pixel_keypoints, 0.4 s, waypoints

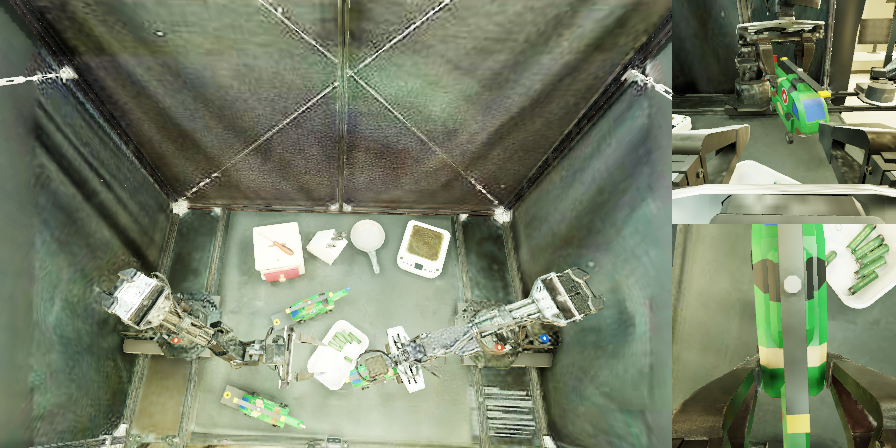R 146 370 989, -27 51 81, -29 -85 44, 44. L -34 353 991, 99 9 6, -5 90 -42, 62. Camera 1244, 0 -43 -90

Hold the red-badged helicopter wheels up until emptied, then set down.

R572695479550710496549698476 L441696500486728498488675502
